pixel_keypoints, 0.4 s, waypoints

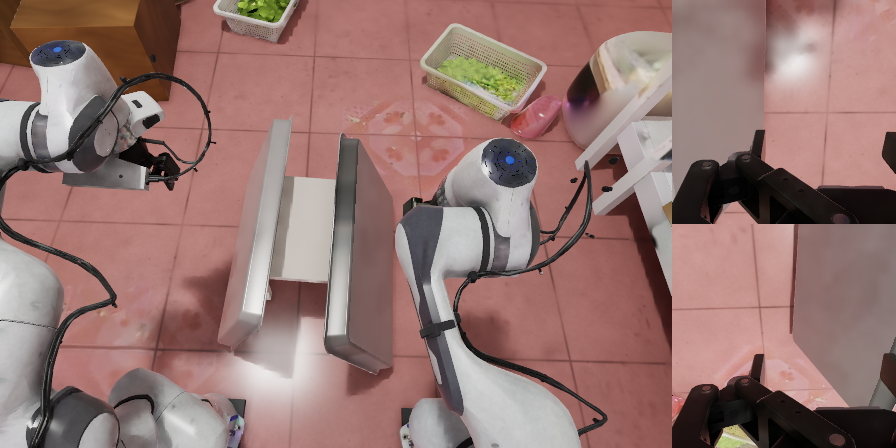R 201 -11 844, -2 19 98, -100 -5 -1, 88. L -387 -79 868, -3 45 89, -100 -5 -1, 88. Camera 1259, 3 -45 -89

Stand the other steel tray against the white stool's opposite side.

R615469502626493501570489501 L291392500287442500342446500
